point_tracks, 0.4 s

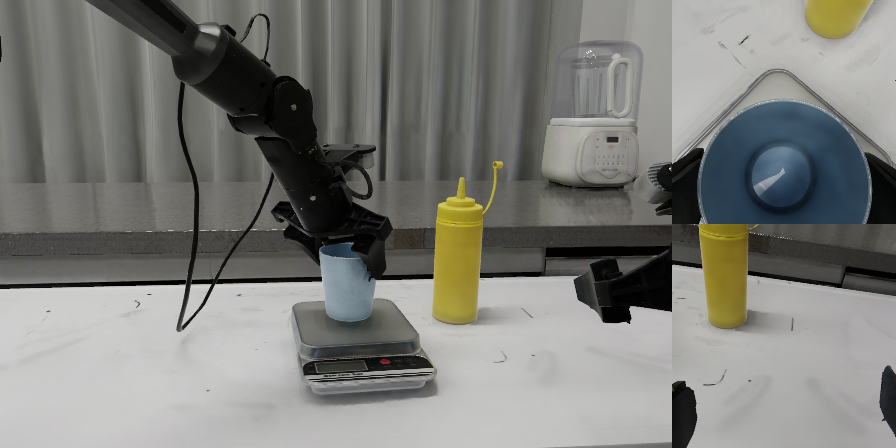R 285 52 497, -9 13 99, 98 -18 11, 99. L 16 47 639, 36 72 59, 77 13 -63, 75. Camera 291, 0 -98 -21
0: (746.2, 274.3, 0.379)
1: (579.0, 290.7, 0.491)
2: (694.2, 267.3, 0.504)
10: (311.0, 187.1, 0.568)
11: (381.1, 269.8, 0.609)
12: (320.1, 255.7, 0.668)

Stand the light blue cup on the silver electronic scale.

10: (312.6, 194.4, 0.568)
11: (380.3, 274.5, 0.613)
12: (326.0, 261.5, 0.667)
